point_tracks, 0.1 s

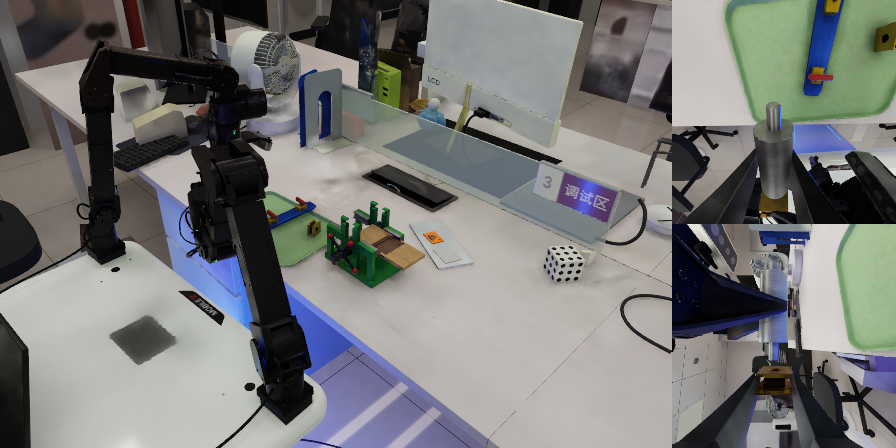R -296 -78 1243, -20 -52 83, 0 85 53, 32. L -246 -108 1287, -2 84 55, 65 42 -63, 30. Camera 754, 0 -83 -55
0: (206.6, 216.9, 1.144)
1: (205.1, 180.0, 1.229)
2: (208.0, 200.0, 1.257)
10: (227.3, 131.3, 1.222)
11: (237.7, 182.4, 1.272)
12: (226.5, 174.6, 1.303)

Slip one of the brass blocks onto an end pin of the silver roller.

0: (206.8, 217.1, 1.144)
1: (207.1, 185.8, 1.238)
2: (208.2, 193.4, 1.248)
10: (227.3, 131.3, 1.222)
11: (234.3, 180.0, 1.281)
12: (229.8, 176.9, 1.294)
